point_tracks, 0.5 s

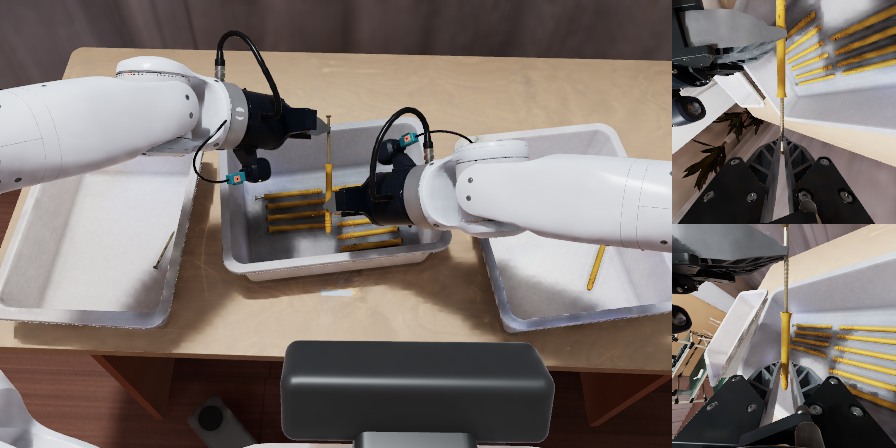R -6 -25 841, -70 6 71, 71 -5 70, 7. L -17 -134 830, 71 -4 70, -70 -6 71, 3. Camera 835, 0 -51 -86
0: (400.5, 197.9, 0.755)
1: (324.8, 205.9, 0.831)
2: (338.9, 205.4, 0.850)
10: (251.0, 116.6, 0.746)
11: (317.8, 124.4, 0.838)
12: (329.6, 123.4, 0.822)

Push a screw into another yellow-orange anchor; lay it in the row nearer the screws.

0: (400.4, 198.0, 0.755)
1: (326.5, 205.9, 0.834)
2: (337.0, 205.5, 0.848)
10: (251.1, 124.6, 0.747)
11: (318.5, 131.6, 0.838)
12: (328.8, 130.9, 0.824)
